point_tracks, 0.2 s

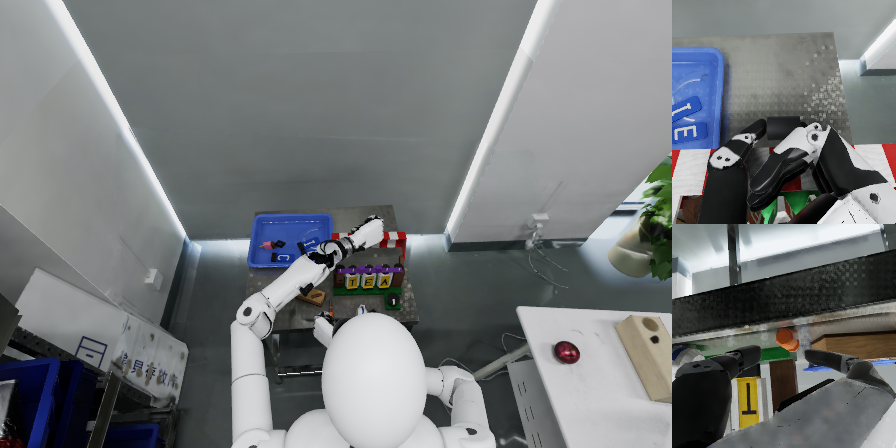R -19 323 1140, 9 -25 96, -98 -20 4, 34, tips -4 107 213, -5 159 205, -15 117 145, -33 120 143, -51 125 142. L 110 9 1167, 4 3 100, 100 -2 -4, 30, tips 86 100 177, 88 160 182, 74 120 126, 90 121 117, 107 125 111. Camera 1117, 0 -63 -78
0: (326.1, 341.4, 1.024)
1: (338.3, 322.2, 1.139)
2: (322.6, 318.8, 1.141)
3: (-0.004, 0.107, 0.213)
4: (-0.005, 0.159, 0.205)
5: (-0.015, 0.117, 0.145)
6: (-0.033, 0.120, 0.143)
7: (-0.051, 0.125, 0.142)
10: (370.2, 226.0, 1.048)
11: (375.2, 226.6, 1.167)
12: (360.7, 226.9, 1.168)
13: (0.086, 0.100, 0.177)
14: (0.088, 0.160, 0.182)
15: (0.074, 0.120, 0.126)
16: (0.090, 0.121, 0.117)
17: (0.107, 0.125, 0.111)

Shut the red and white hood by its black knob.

0: (326.1, 341.5, 1.025)
1: (338.2, 322.2, 1.139)
2: (322.7, 318.8, 1.141)
10: (370.2, 226.0, 1.048)
11: (370.8, 226.7, 1.168)
12: (365.0, 226.8, 1.168)
